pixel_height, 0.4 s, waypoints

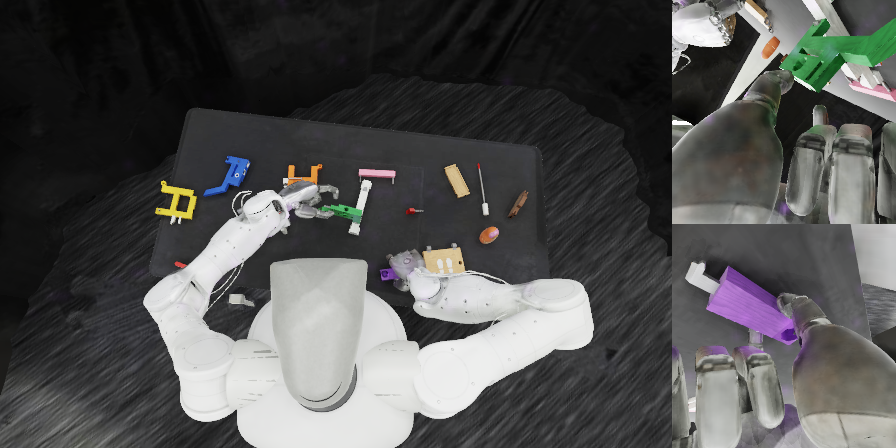R 174 1270 233, -1 100 0, 13 0 -99, 31, tips -45 -76 199, -44 -116 200, -24 -78 98, -3 -82 92, 18 -87 80. L -20 1176 423, 77 62 -14, 21 -5 98, 39, tips -47 69 198, -46 117 198, -25 75 101, -5 78 96, 15 80 86. Camera 1288, -1 96 30, 100 1 0

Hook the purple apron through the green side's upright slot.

R397272051500497500469 L332205113500500500503t500500500i500499500l500500500
